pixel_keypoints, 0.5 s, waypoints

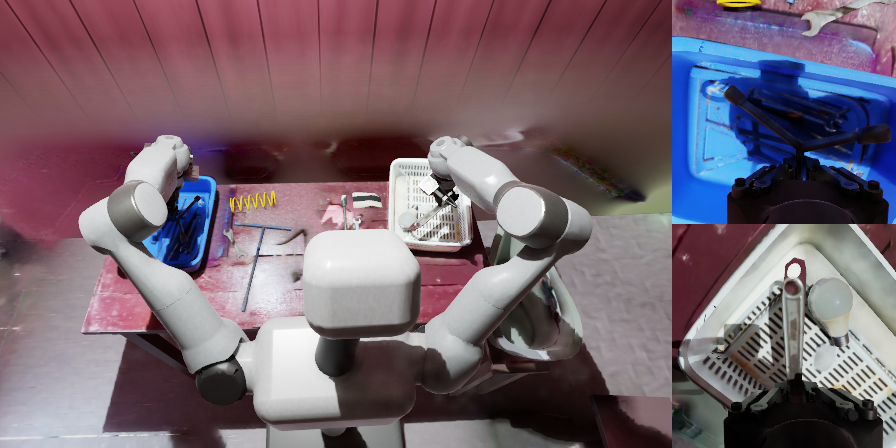R 328 -60 1254, 19 34 92, -65 -66 38, 17. L -497 -15 1233, -26 53 81, 19 85 -50, 10. Camera 1158, 1 -51 -86

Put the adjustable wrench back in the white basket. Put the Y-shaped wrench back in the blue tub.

R601467569601491566596486561 L342471568344506564344499560
